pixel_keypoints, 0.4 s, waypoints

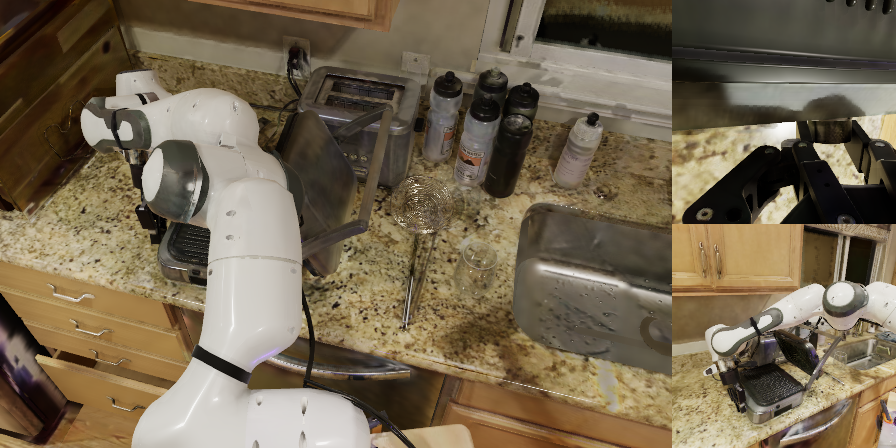R -380 23 1292, 2 92 39, -10 39 -92, 31. Camera 1046, 0 -64 -77

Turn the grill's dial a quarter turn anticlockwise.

R317437499330507505319525494
